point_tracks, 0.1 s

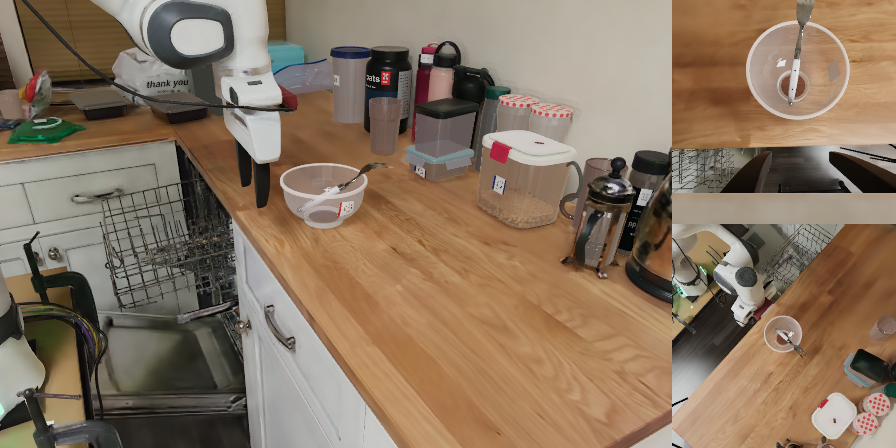R -139 -58 854, 1 87 49, 42 44 -79, 82. Camera 430, 1 -89 -46
0: (248.4, 122.2, 0.795)
1: (246.7, 179.1, 0.895)
2: (264.3, 202.2, 0.814)

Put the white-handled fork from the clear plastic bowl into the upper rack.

0: (251.0, 92.5, 0.784)
1: (262.4, 151.9, 0.888)
2: (277.2, 171.8, 0.804)
